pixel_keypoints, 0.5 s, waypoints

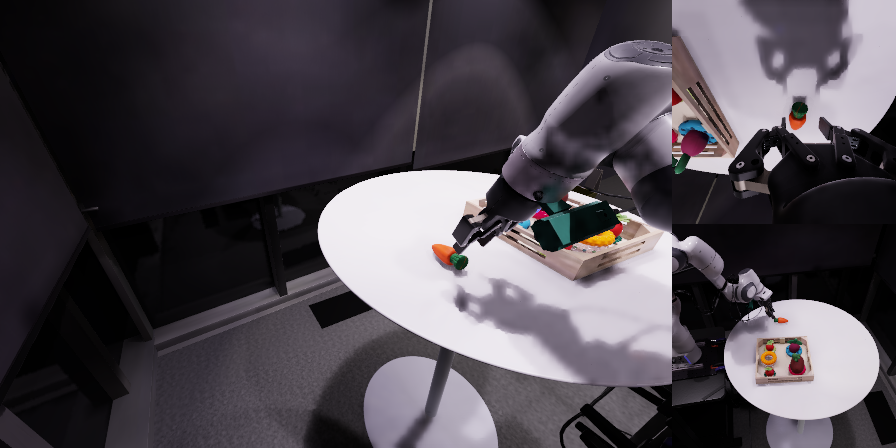R 264 41 531, -14 62 77, -92 20 -33, 60. Camera 378, -3 -87 -49

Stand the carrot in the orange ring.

R664471526644522524611537524
